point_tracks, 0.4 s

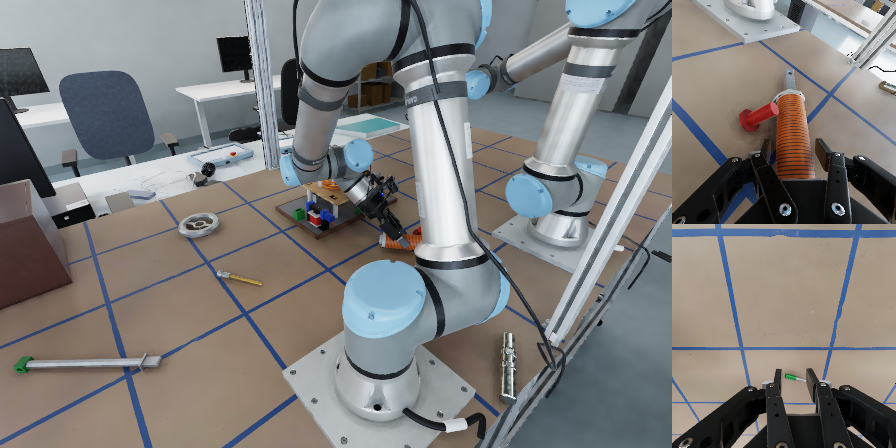R 415 -293 1229, 27 67 69, -64 -41 65, 34. L 201 48 948, 68 73 10, -17 29 -94, 62. Camera 579, -1 -84 -54
0: (446.1, 116.7, 1.146)
1: (453.8, 147.4, 1.212)
2: (441.2, 143.7, 1.247)
10: (378.1, 210.2, 0.935)
11: (406.1, 245.9, 0.909)
12: (405.4, 236.2, 0.986)

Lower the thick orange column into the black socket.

0: (446.1, 116.8, 1.146)
1: (453.7, 147.4, 1.212)
2: (441.2, 143.7, 1.247)
10: (378.5, 210.3, 0.935)
11: (406.2, 243.6, 0.928)
12: (405.9, 238.5, 0.968)
